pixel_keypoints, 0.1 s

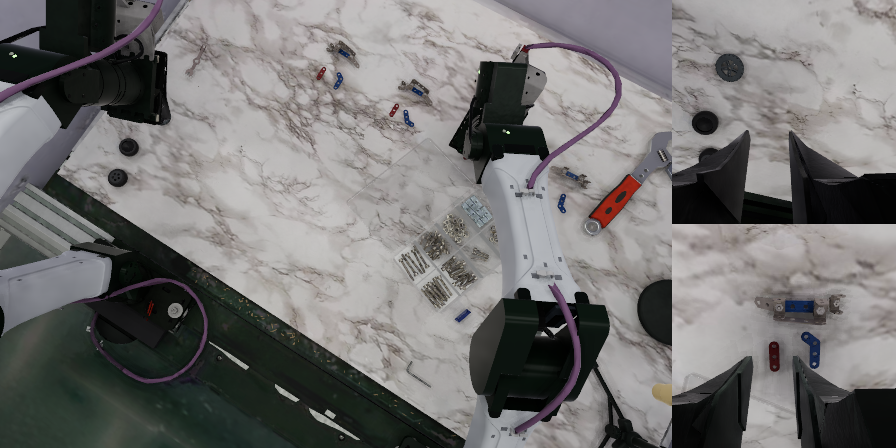R 244 -143 774, 28 -32 91, 87 49 -10, 30. L -284 -183 695, 11 -27 96, 97 22 -5, 29. Camera 770, -1 -19 -98

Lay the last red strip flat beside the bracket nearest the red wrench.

R654400426631377442663395440 L276331500337333500306323500
